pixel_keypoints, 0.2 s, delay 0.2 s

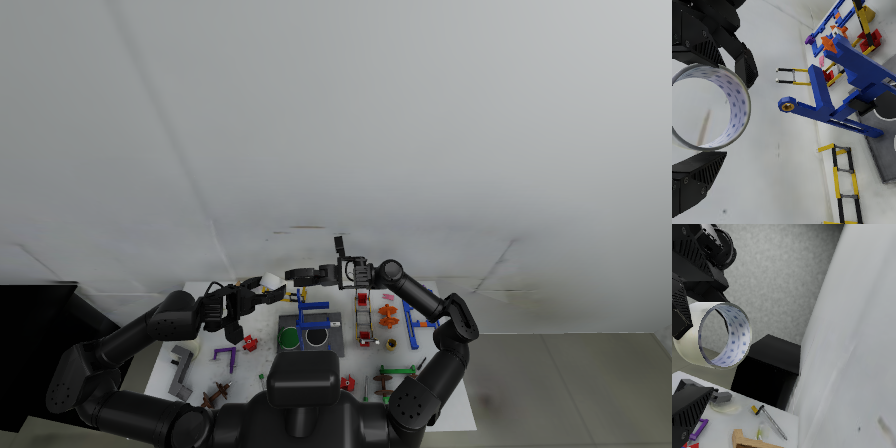R -170 186 945, -99 12 7, 11 38 92, 108. L -202 199 959, 53 -17 83, -85 -20 49, 87. Camera 1232, 2 -67 -74

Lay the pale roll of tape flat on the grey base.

R485578500443577495454589504 L414607501435580489449591511
